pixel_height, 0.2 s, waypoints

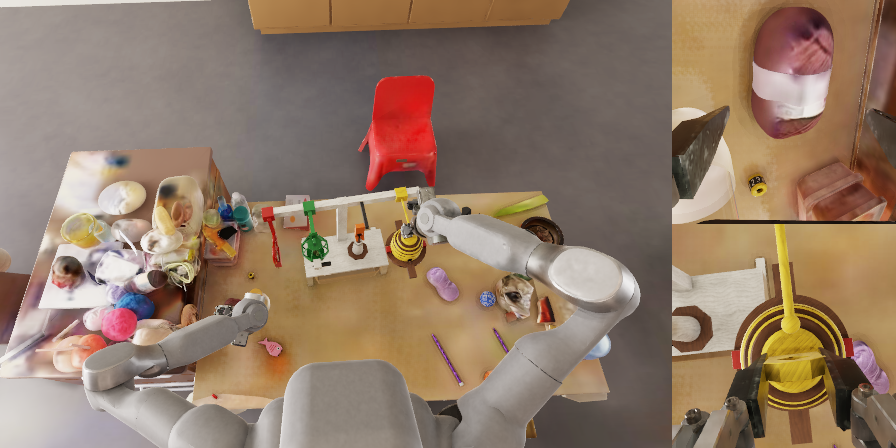R 219 1100 536, -5 94 32, 99 0 16, 36. L -362 1358 353, -39 89 23, -90 -42 9, 87. Camera 1451, -1 89 46, 100 1 0

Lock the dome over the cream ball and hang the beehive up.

R410231352500500500464 L234315093500500500501
